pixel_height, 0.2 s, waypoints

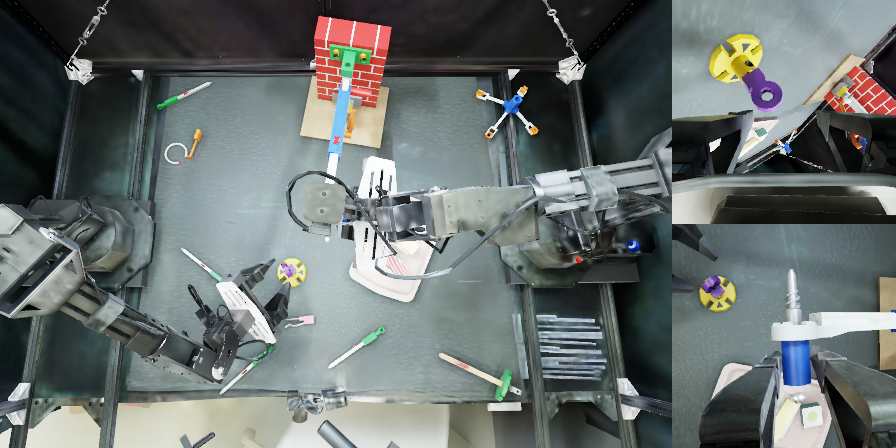R 16 608 159, -48 85 22, 12 -19 98, 17. L -102 784 87, 36 57 74, -44 -60 67, 53. Camera 877, 1 97 23, 100 -1 0

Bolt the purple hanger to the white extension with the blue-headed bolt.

R342216269500500500483 L280274085501501500501
